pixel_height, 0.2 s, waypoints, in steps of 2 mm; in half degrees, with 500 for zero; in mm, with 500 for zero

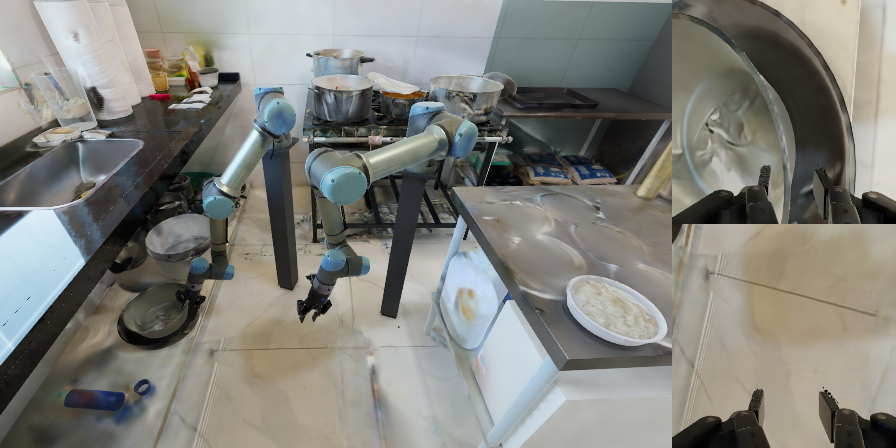R -90 1053 776, -32 94 -11, 88 34 32, 48. L -717 1310 1030, -40 92 -3, 91 40 6, 38. Camera 1421, 1 60 80, 100 -2 0

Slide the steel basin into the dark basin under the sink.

R308319184500500500501 L188304063499500509501
